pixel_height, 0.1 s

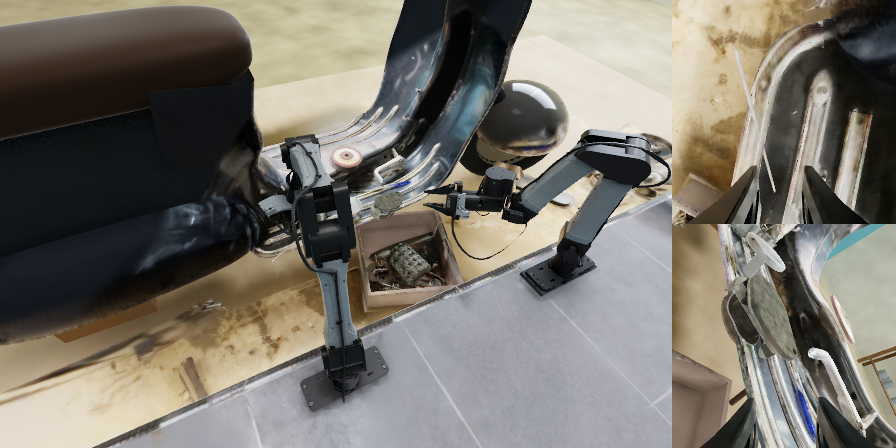R 265 703 704, -95 17 25, -1 -84 55, 34. L -128 703 595, -30 94 -17, -60 -4 80, 25. Camera 769, 0 76 65, 100 0 0

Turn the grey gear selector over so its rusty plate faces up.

R427195083505495507499 L289231066493498499499
